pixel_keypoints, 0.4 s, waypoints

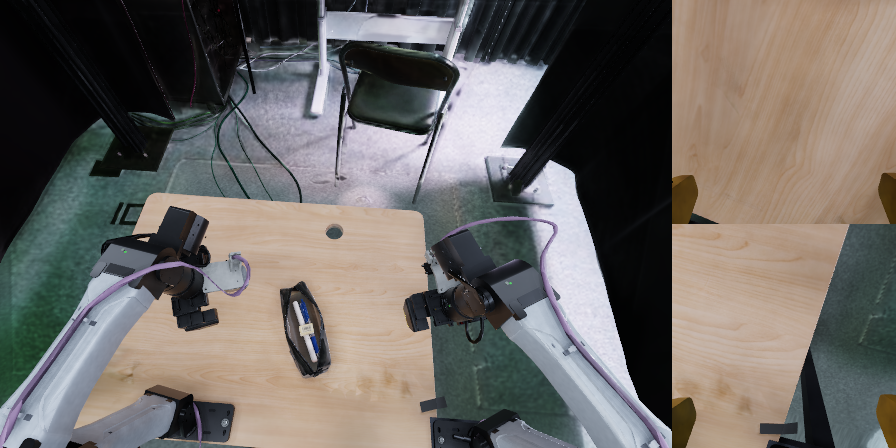R 202 171 669, -9 36 93, 97 -16 16, 93. L -262 135 682, 0 34 94, 28 90 -33, 94. Camera 828, 2 -50 -87

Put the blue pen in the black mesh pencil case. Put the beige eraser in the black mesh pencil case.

R628616500573638499628619501 L344587490375648489366561494
